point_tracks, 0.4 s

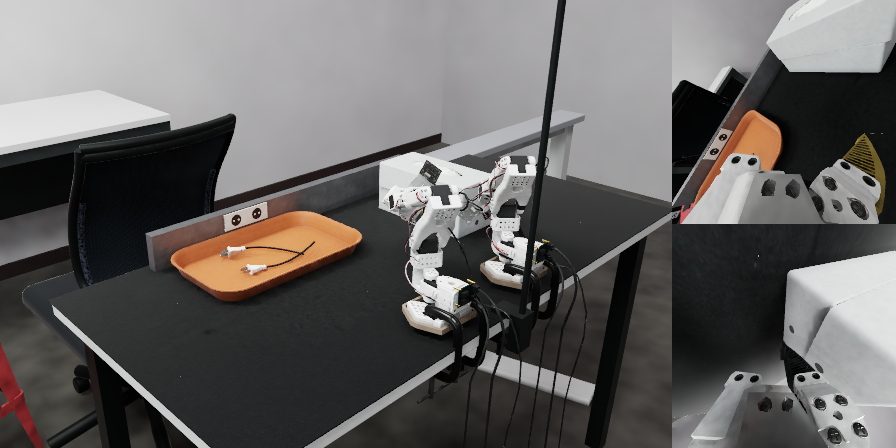R 335 -28 1522, 1 42 91, -59 -73 34, 0. L 129 -27 1388, -17 9 98, 80 59 8, 72. Camera 636, 0 -92 -40
0: (495.3, 187.1, 1.413)
1: (487.1, 215.0, 1.519)
2: (481.2, 208.6, 1.525)
10: (415.3, 203.7, 1.270)
11: (416.3, 224.1, 1.392)
12: (381.0, 197.5, 1.384)

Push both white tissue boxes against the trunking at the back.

0: (481.8, 181.6, 1.434)
1: (469.7, 210.1, 1.539)
2: (463.7, 203.9, 1.544)
10: (409.0, 208.2, 1.255)
11: (408.6, 228.5, 1.376)
12: (373.1, 202.5, 1.367)
